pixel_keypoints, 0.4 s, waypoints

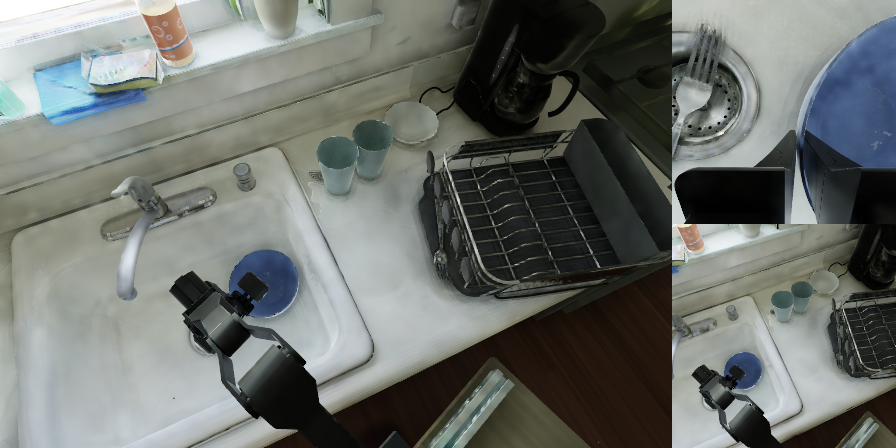R -227 203 894, -1 13 99, 64 -76 10, 2. Camera 750, 0 -47 -88

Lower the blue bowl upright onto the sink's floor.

R392637509404632508408625507
